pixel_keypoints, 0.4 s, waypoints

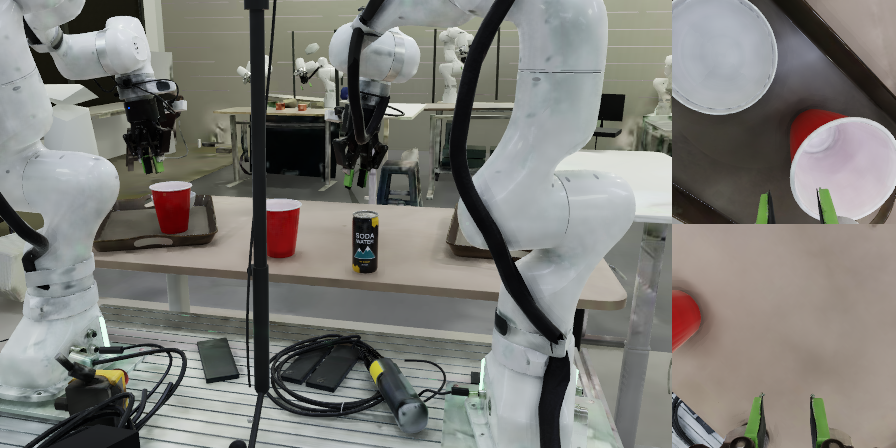R 43 -95 1342, -14 97 18, 83 2 56, 32. L -441 -136 1455, 14 97 21, 87 -2 -49, 30. Camera 429, 0 -96 -28

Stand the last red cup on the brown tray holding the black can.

R470360470452442470475443473 L309342500325415501312417499
